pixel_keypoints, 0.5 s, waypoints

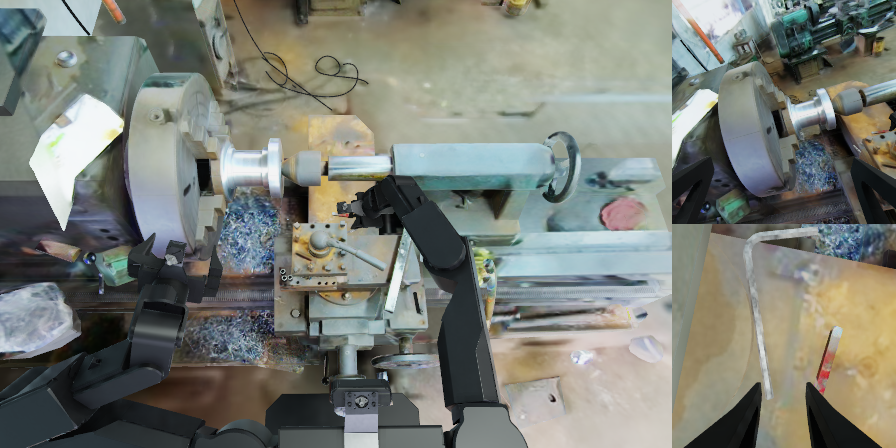R 50 -6 1310, -48 38 79, -18 -92 34, 32. L -266 38 795, -1 -71 70, 95 22 23, 100. Camera 2188, 1 -42 -91

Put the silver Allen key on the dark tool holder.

R543473505521513502518484505 L332618500382543499315522501
